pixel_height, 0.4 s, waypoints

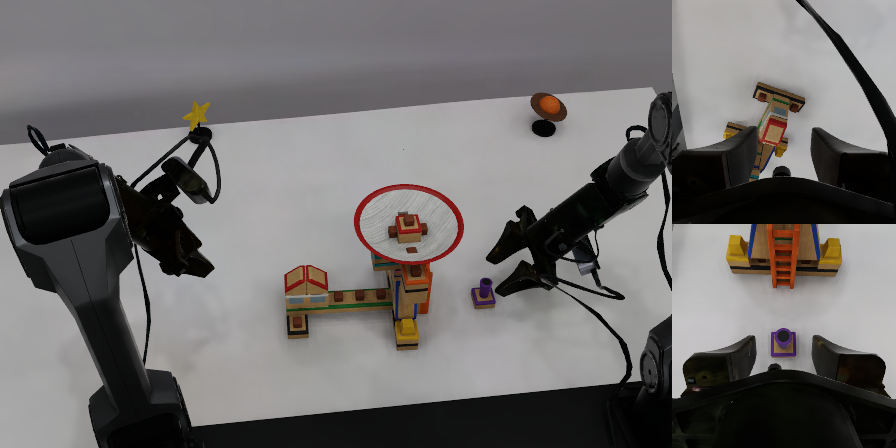R 245 981 809, -64 77 -6, -10 0 99, 53. L -190 870 748, 52 83 17, -44 9 90, 43. Camera 1047, 0 73 68, 100 0 0

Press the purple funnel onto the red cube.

R486292021499501501501 L197256177500500500501
